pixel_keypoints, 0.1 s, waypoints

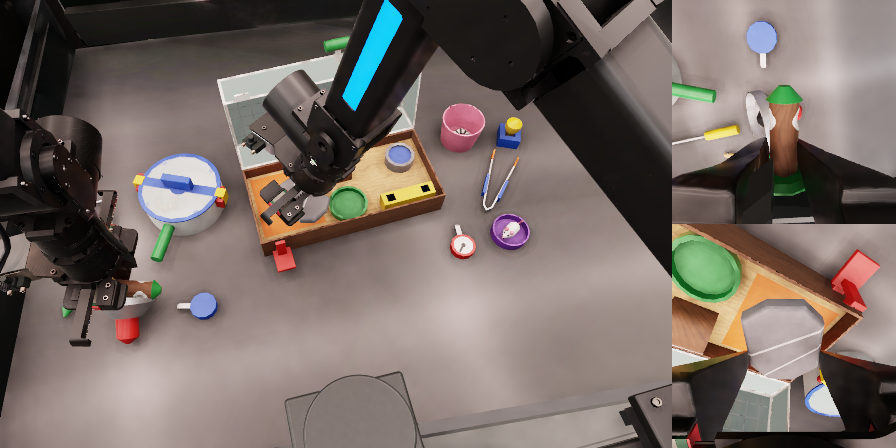R -52 -44 717, -28 22 93, -68 64 -36, 56. L -256 75 587, -8 47 88, 2 88 -47, 20. Camera 713, 0 -48 -88

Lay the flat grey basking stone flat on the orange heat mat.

R466400548459432531442452552 L249529500284606509287582493
